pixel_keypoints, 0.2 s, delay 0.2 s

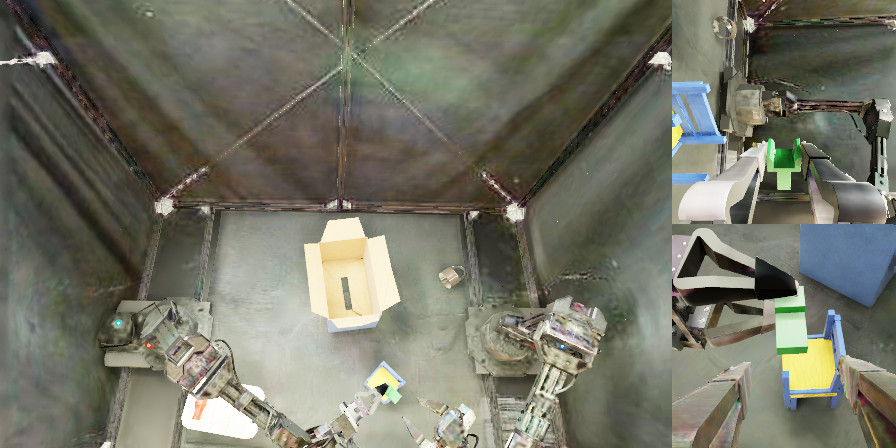R 172 417 913, -63 -32 71, 69 -64 33, 44. L 112 389 973, 85 -46 27, 5 -43 -90, 27. Camera 1239, 1 -44 -90

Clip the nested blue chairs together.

R622836500569794501585764499 L506786490549741501548742476
